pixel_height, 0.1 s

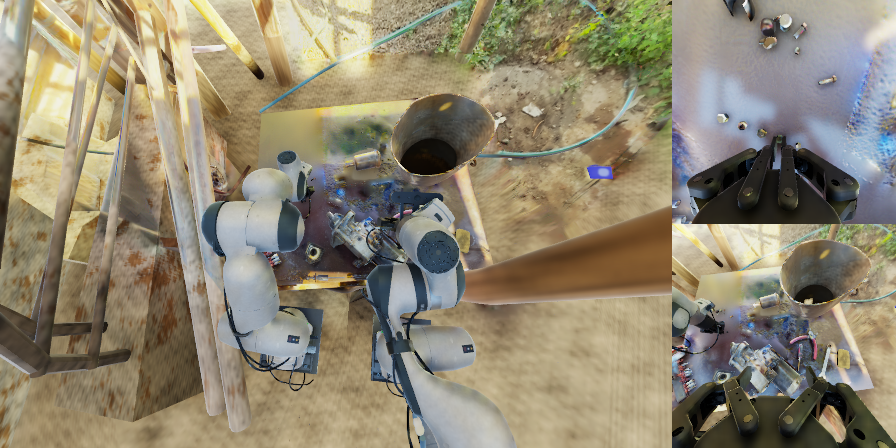R 167 727 267, 5 87 49, 100 -1 -8, 89. L -207 1112 526, 0 100 0, 97 0 26, 12. Camera 1125, -4 94 34, 100 4 0

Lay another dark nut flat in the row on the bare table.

R402221397500500500501 L303199013500500500491
